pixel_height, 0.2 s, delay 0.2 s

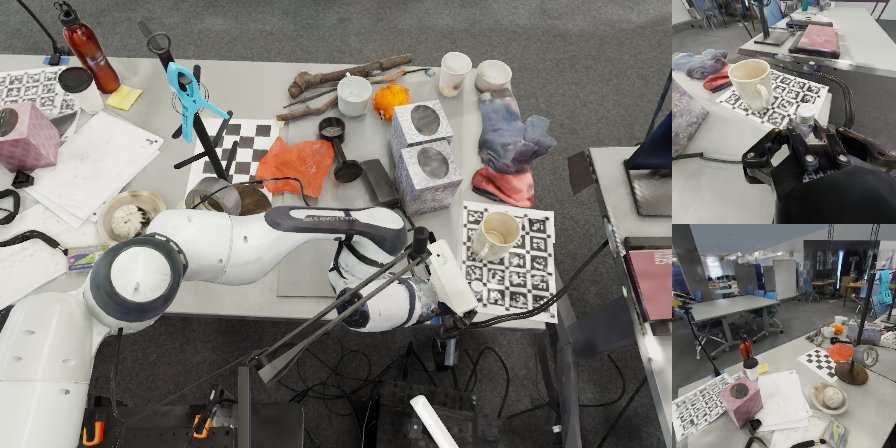R 286 941 309, 76 59 27, 33 0 -94, 33. Camera 997, 0 89 45, 100 0 0

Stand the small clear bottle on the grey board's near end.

R471294055499500500467
